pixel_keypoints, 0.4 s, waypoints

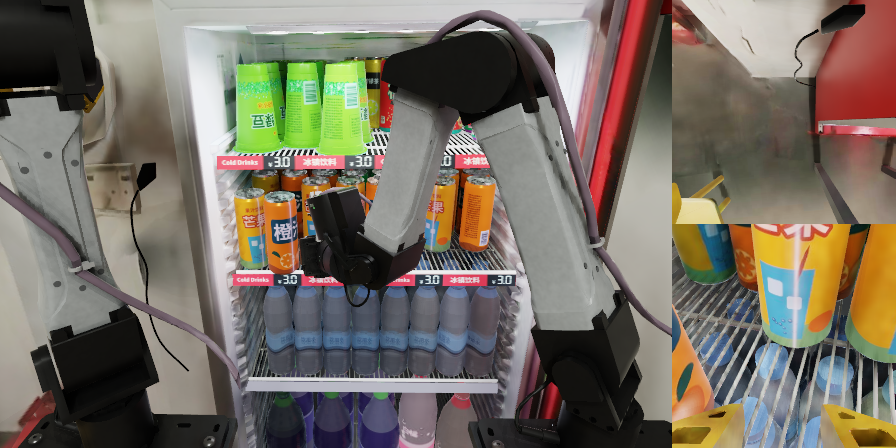R -22 47 756, -22 -3 98, 97 -10 21, 31. L -383 -161 574, -1 63 78, 100 1 1, 94. Camera 371, -1 -93 -38

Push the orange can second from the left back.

R479569439452558450485553450 L161184500
